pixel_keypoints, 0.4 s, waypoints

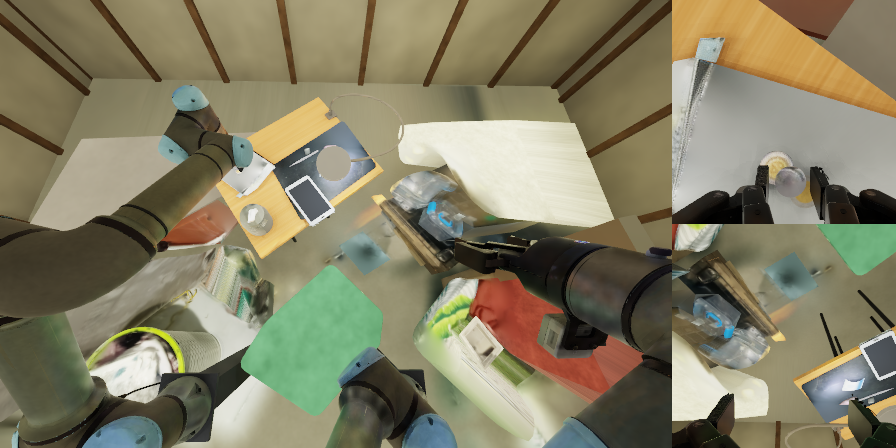R 248 32 382, -3 -16 99, -100 1 -3, 88. L -388 -224 876, -2 33 95, -94 -33 9, 35. Camera 789, 2 -32 -95

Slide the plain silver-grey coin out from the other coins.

L386382495399412494403415497
